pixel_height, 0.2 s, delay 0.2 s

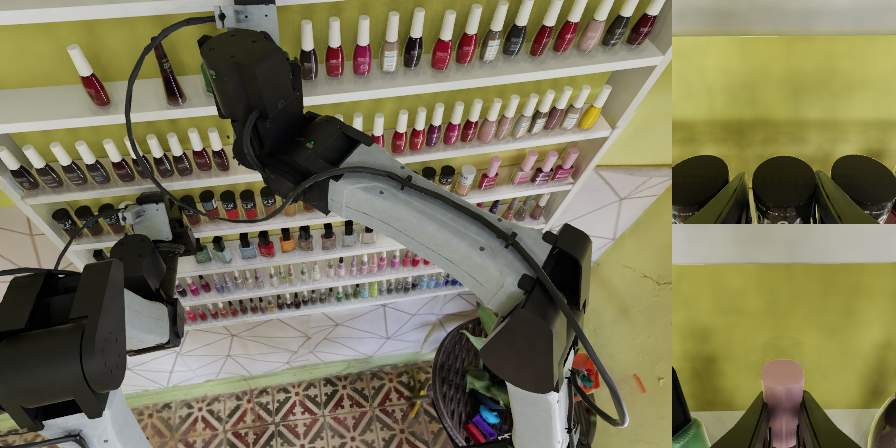R -103 328 495, -15 9 98, 99 1 15, 16. L -302 615 464, -15 10 98, 99 0 15, 33. Camera 677, 0 82 57, 100 0 0

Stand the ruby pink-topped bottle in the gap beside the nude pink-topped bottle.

R261069362499500499494 L162217080500500500499
